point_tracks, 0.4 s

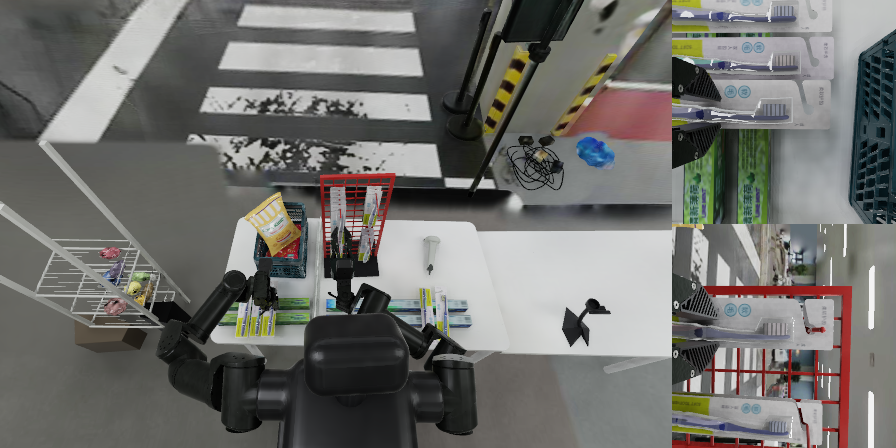R 16 25 1188, -4 -85 52, 100 -3 3, 21. L -260 336 1368, -1 48 88, 100 -2 2, 21. Camera 1429, 1 -54 -84
0: (342.4, 262.3, 1.125)
1: (334.9, 231.3, 1.187)
2: (346.5, 231.0, 1.189)
10: (266.4, 298.8, 1.263)
11: (276.6, 307.1, 1.369)
12: (266.4, 307.3, 1.368)

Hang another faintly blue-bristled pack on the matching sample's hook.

0: (342.7, 262.2, 1.126)
1: (336.1, 231.2, 1.188)
2: (345.9, 230.9, 1.189)
10: (265.9, 297.6, 1.258)
11: (275.2, 305.8, 1.364)
12: (266.8, 306.0, 1.364)
